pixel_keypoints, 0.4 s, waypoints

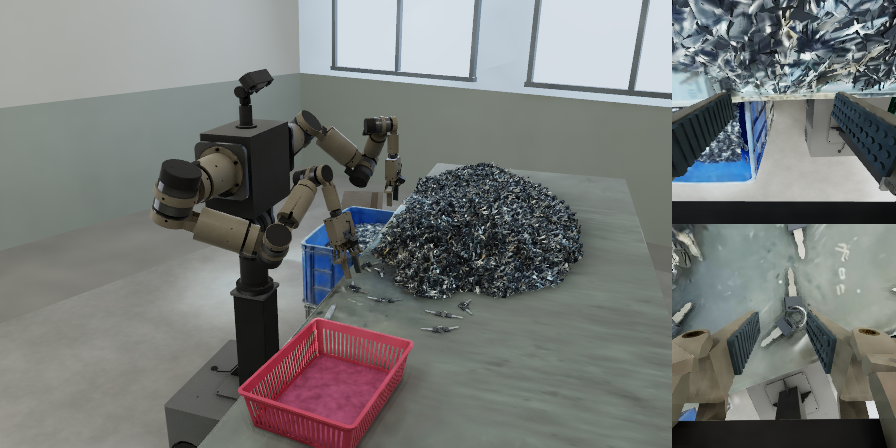R 52 147 1830, 27 95 16, -66 31 -69, 39. L 223 -82 2359, 2 95 32, -36 30 -88, 76. Camera 820, 0 -94 -34

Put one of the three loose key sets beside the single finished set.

R505517491523566494508579490
